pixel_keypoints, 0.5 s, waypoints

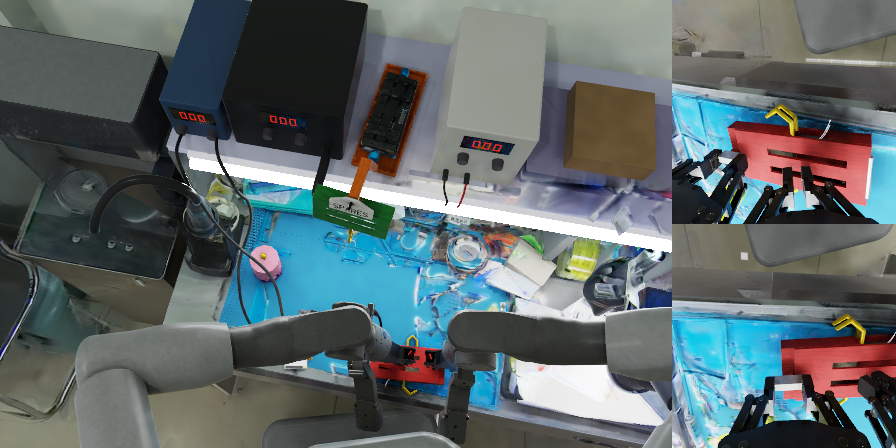R 199 261 1054, -1 37 93, -99 -10 3, 25. L 121 253 1060, 41 38 83, -90 3 43, 9. Camera 1163, 0 -37 -93

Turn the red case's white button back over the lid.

R620695500622713500592708501 L543685502556703502573705500
